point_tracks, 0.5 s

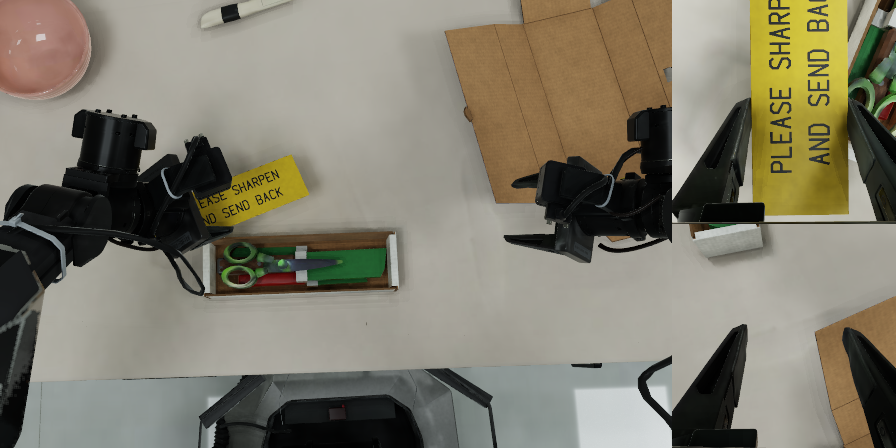R 209 -14 801, -70 0 71, 19 -96 19, 54. L -146 -20 841, 52 -4 86, 40 89 -20, 56. Camera 909, 0 -19 -98
0: (626.5, 209.7, 0.715)
1: (516.2, 243.2, 0.794)
2: (525.7, 179.8, 0.808)
10: (136.8, 209.5, 0.738)
11: (225.0, 235.9, 0.833)
12: (201.7, 179.2, 0.849)

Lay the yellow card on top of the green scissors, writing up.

0: (626.6, 209.7, 0.715)
1: (516.3, 243.3, 0.794)
2: (525.8, 179.7, 0.808)
10: (195.5, 250.8, 0.750)
11: (276.6, 285.4, 0.835)
12: (274.8, 234.2, 0.847)
